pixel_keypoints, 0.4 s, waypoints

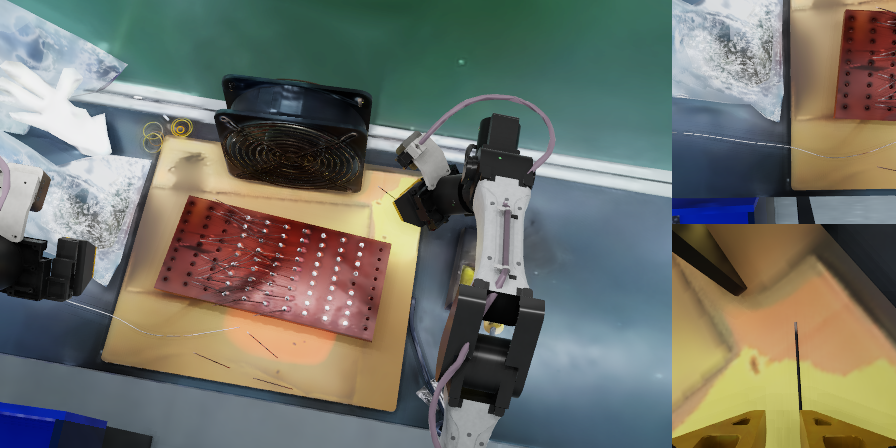R 104 -36 1145, -65 6 76, 61 -55 57, 12. L -336 27 830, 7 -13 99, 98 17 -5, 94. Camera 1102, 0 -32 -95

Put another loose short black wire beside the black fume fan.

R632499405562505417574488414 L146565500
